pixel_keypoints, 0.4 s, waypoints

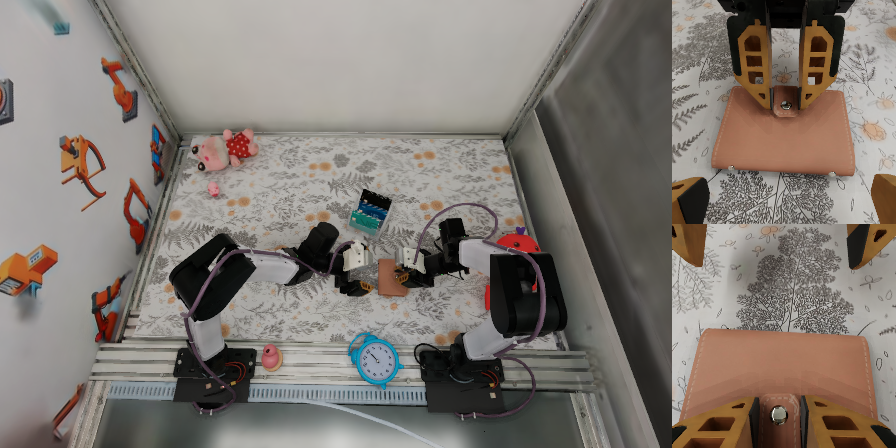R 175 141 967, -74 31 59, 1 -88 48, 21. L 89 129 946, 88 24 40, -1 87 -50, 80. Camera 946, -1 -48 -87

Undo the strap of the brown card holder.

R602561499563586501562570497 L494558500534595502533547498
